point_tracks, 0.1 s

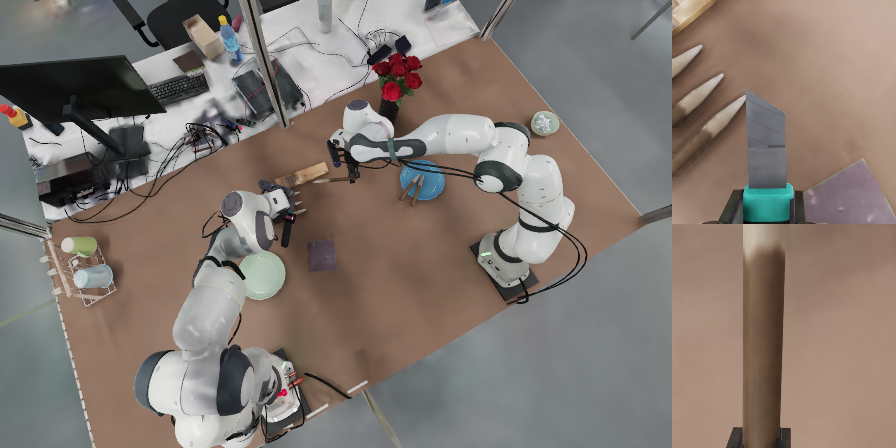R 66 -191 1336, -1 56 83, -24 -80 54, 17. L -174 -31 1176, 31 7 95, 90 30 -32, 26. Camera 1343, 0 -29 -96
0: (353.3, 157.3, 1.237)
1: (353.0, 181.6, 1.326)
2: (350.6, 175.2, 1.346)
10: (272.7, 212.1, 1.062)
11: (294.3, 217.3, 1.168)
12: (283.5, 213.7, 1.183)

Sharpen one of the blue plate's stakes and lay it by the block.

0: (348.9, 154.8, 1.254)
1: (349.1, 174.2, 1.358)
2: (347.5, 170.4, 1.366)
10: (273.0, 211.7, 1.062)
11: (291.9, 215.9, 1.172)
12: (287.3, 214.3, 1.178)
